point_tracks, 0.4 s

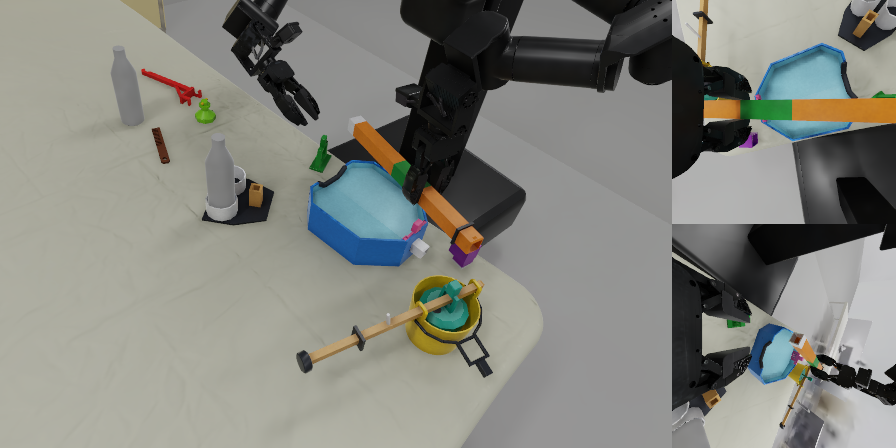R -66 -262 1238, 62 78 6, -43 40 -81, 47. L 184 -59 1034, -8 74 67, 85 -30 43, 33. Camera 865, 13 -68 -72
0: (280.0, 81.6, 1.231)
1: (316.1, 116.7, 1.266)
2: (303.5, 122.9, 1.211)
10: (436.2, 147.7, 0.954)
11: (433.4, 192.2, 1.046)
12: (414.0, 199.2, 1.023)

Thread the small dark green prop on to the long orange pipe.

0: (273.4, 90.5, 1.247)
1: (314.0, 118.4, 1.284)
2: (302.5, 128.5, 1.233)
10: (436.1, 147.7, 0.954)
11: (427.4, 194.4, 1.039)
12: (420.1, 197.1, 1.030)
